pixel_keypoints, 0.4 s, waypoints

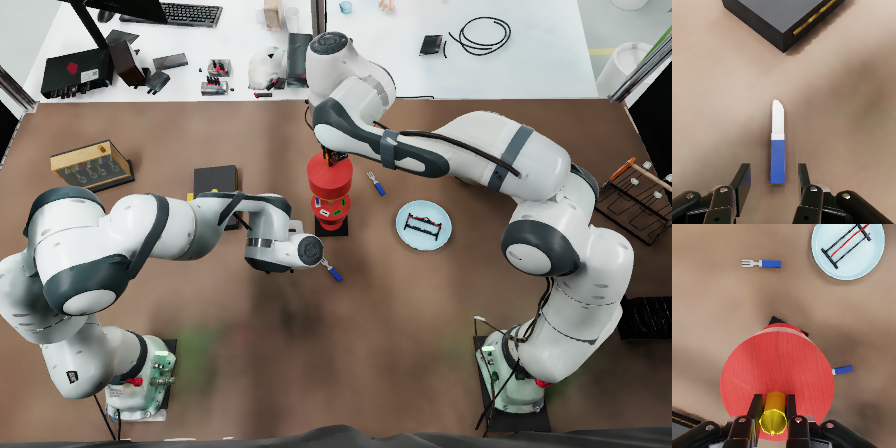R -16 -170 1010, 0 44 90, 50 78 -38, 23. L -193 95 1216, -39 10 92, 62 -70 34, 43. Camera 1208, 0 -44 -90

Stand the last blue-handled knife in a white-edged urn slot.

R493356500492398496496406504 L445546548440538542430556546
